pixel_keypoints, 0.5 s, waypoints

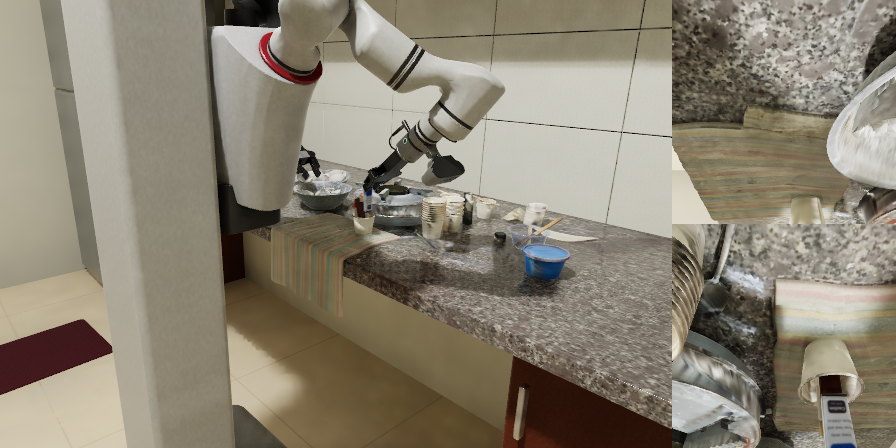R 84 -91 1186, -48 46 74, -76 21 -62, 21. L -68 -137 1354, 52 76 -39, 76 -19 63, 32. Camera 404, 0 -95 -31

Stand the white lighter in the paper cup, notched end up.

R564426508539464505530467511 L454378500484422502466426498
